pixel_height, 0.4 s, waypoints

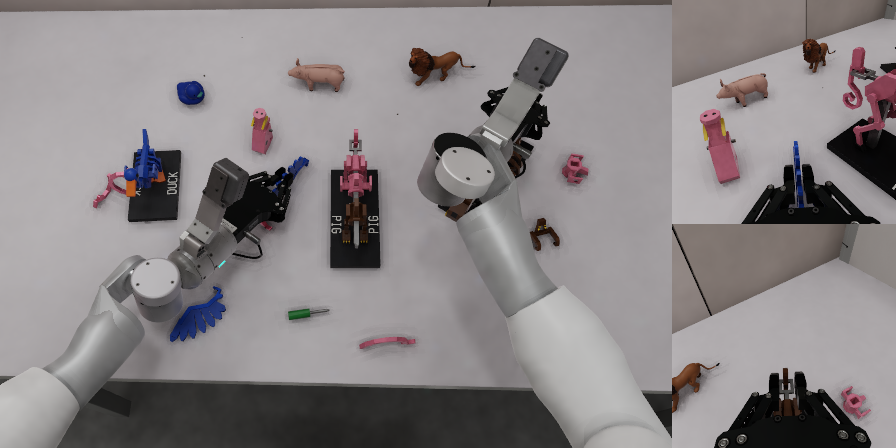R 260 697 504, 52 39 76, 82 1 -57, 15. L -86 813 443, 58 24 78, 81 0 -59, 8. Camera 848, -1 91 41, 100 1 0

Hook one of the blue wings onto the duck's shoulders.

R528096152500500500499 L285174043500500500492
